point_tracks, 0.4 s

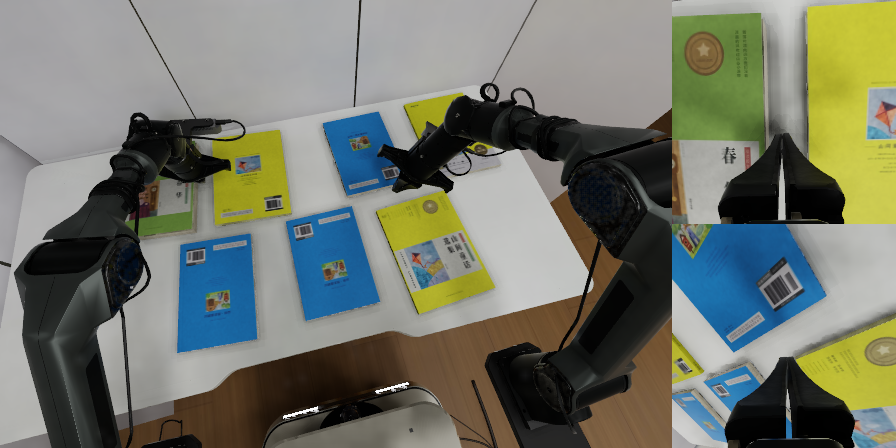R 134 -83 692, -35 37 86, 89 43 17, 0. L -315 -109 744, -10 15 98, 99 -9 11, 0. Camera 664, 0 -40 -92
0: (431.8, 155.1, 0.588)
1: (394.2, 183.7, 0.690)
2: (402.1, 187.9, 0.693)
10: (181.2, 159.1, 0.626)
11: (205.2, 177.0, 0.745)
12: (196.3, 177.7, 0.743)

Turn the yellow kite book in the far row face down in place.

0: (431.7, 155.1, 0.588)
1: (394.2, 183.8, 0.690)
2: (402.1, 187.9, 0.693)
10: (183.4, 162.6, 0.635)
11: (209.5, 179.6, 0.754)
12: (200.8, 181.0, 0.753)
